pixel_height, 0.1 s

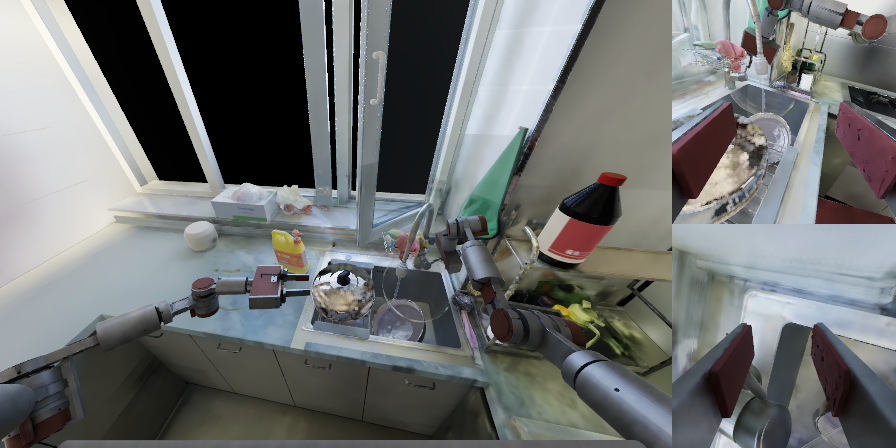R 463 707 686, 30 89 34, 9 33 -94, 36. L -113 557 459, 98 17 14, 16 -17 -97, 62. Base. Camera 1034, -2 58 82, 100 3 0

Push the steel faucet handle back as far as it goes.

R446263326500498500501 L306285477500500500501 B500500500
